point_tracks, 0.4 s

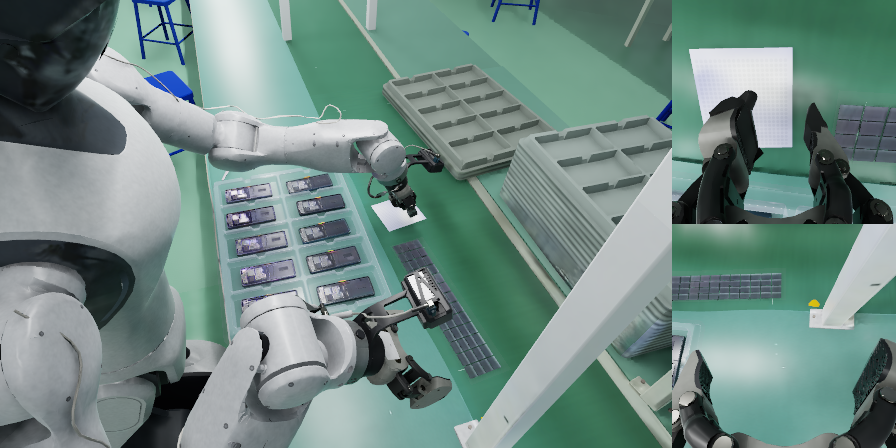R 125 184 627, 74 19 64, 35 71 -61, 121. L 186 -42 1123, 38 49 79, 42 67 -62, 35. Camera 845, 0 -68 -73
0: (364.3, 353.0, 0.550)
1: (401.6, 312.2, 0.670)
2: (448.3, 400.0, 0.583)
10: (395.8, 181.3, 1.028)
11: (414.4, 214.7, 1.106)
12: (403.2, 200.8, 1.139)

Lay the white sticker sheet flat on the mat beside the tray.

10: (395.8, 184.2, 1.034)
11: (414.5, 217.3, 1.111)
12: (403.4, 203.4, 1.145)
